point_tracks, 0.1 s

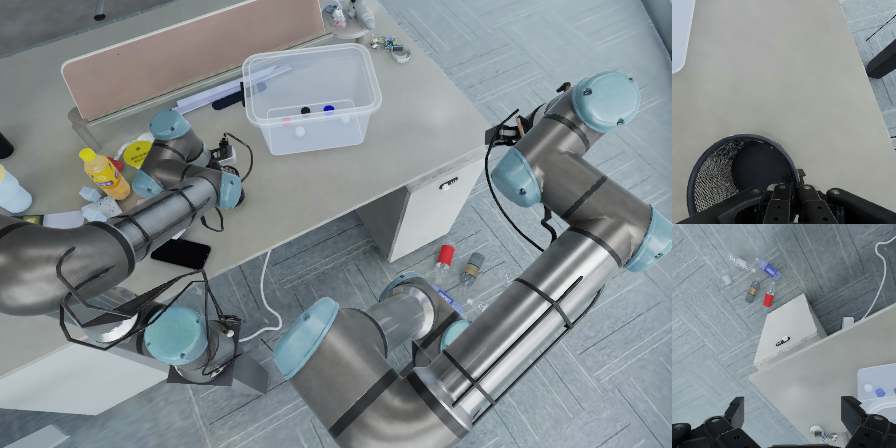R 361 -162 824, 6 -2 100, -100 -4 6, 88. L -312 -88 1161, 17 42 89, 22 87 -45, 5. Camera 1093, 0 -46 -89
0: (541.9, 131.3, 0.704)
1: (542.9, 144.1, 0.821)
2: (488.3, 142.5, 0.827)
10: (207.0, 170.6, 1.054)
11: (226.5, 196.9, 1.156)
12: (225.6, 189.4, 1.167)

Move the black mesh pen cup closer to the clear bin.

10: (206.9, 164.7, 1.062)
11: (226.3, 190.4, 1.165)
12: (225.6, 184.5, 1.173)
